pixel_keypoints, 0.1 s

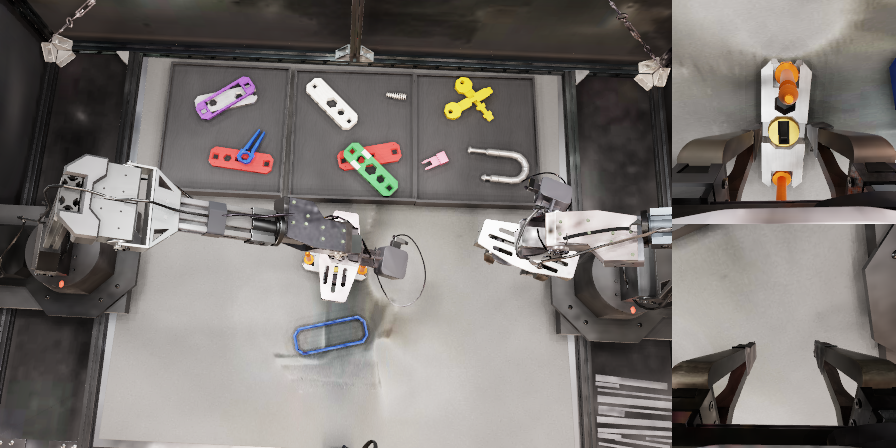R 284 66 971, -1 24 97, 93 35 -8, 49. L 0 72 1056, -1 23 97, -15 96 -23, 36. Camera 1061, 0 -23 -97

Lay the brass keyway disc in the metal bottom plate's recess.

R694538500649547500690571500 L501532451498574457501531456
